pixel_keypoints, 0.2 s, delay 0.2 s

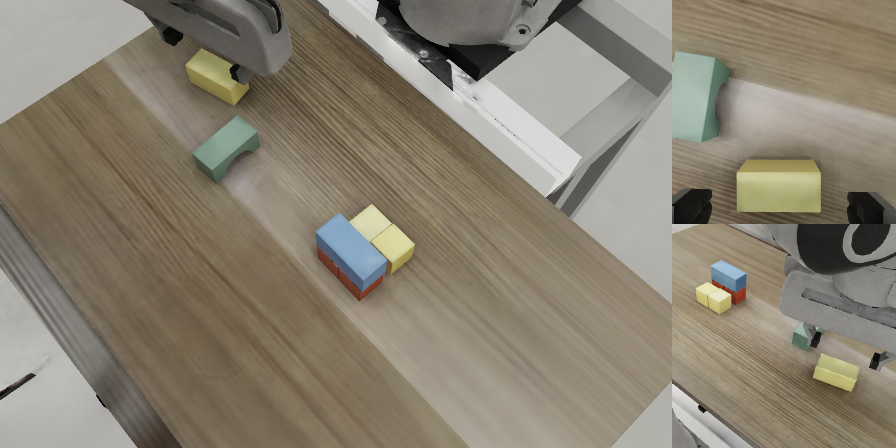R -130 -173 644, 1 45 90, -83 -50 26, 77. Camera 558, -1 -44 -90

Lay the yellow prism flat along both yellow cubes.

R353121519417280515339217515
